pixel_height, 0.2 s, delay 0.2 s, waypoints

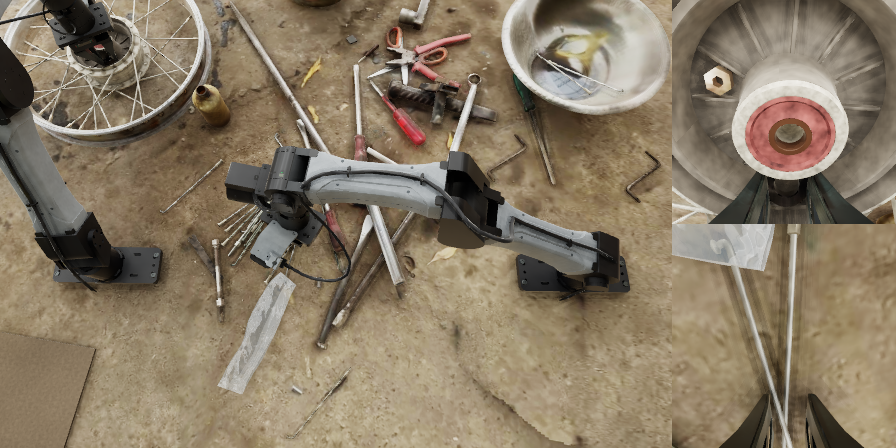R -91 765 207, -9 98 -15, -88 0 48, 22. L -480 683 570, 0 100 -1, 90 1 43, 25. Camera 767, -1 96 29, 100 1 0

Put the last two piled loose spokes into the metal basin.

R296237000501500500478 L106056084499500500505
